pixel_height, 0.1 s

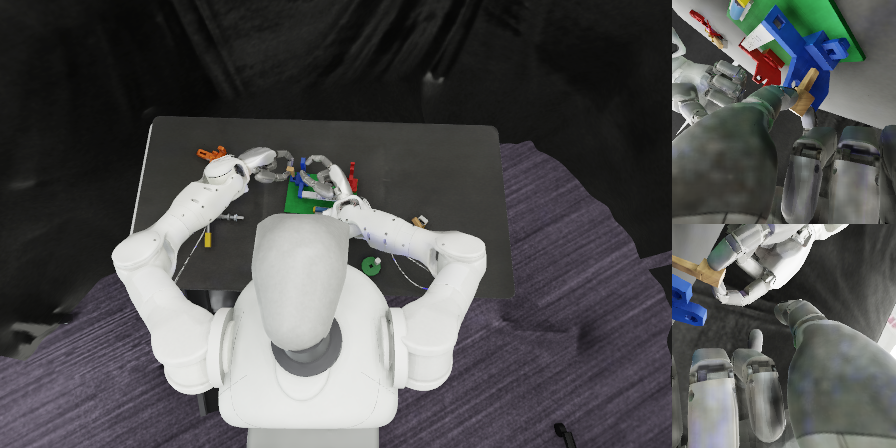R -75 1095 511, -93 10 35, -37 -23 -90, 28, tips -39 -80 196, -36 -115 195, -17 -77 100, 3 -78 93, 23 -84 83. L -128 1156 535, 69 73 -4, 10 -3 99, 13, tips -41 84 194, -40 104 194, -20 75 101, 1 77 96, 18 80 85. Camera 1240, 1 95 30, 100 -1 0

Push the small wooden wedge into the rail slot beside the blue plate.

R304168145500500500501t500500500i500501500 L290170081499500499487t500500500r500500500l500500500
